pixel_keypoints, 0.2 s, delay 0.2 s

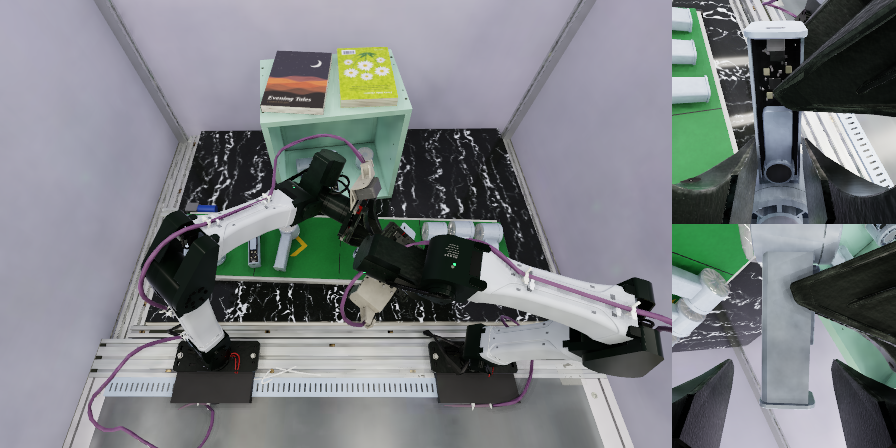R 131 41 668, -11 -9 99, -74 -66 -14, 67. L 99 43 711, 88 46 -9, -38 58 -72, 30. Camera 853, -1 -51 -86

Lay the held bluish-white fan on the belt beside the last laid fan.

R584535524575538520548502518 L497492498543534513545525483
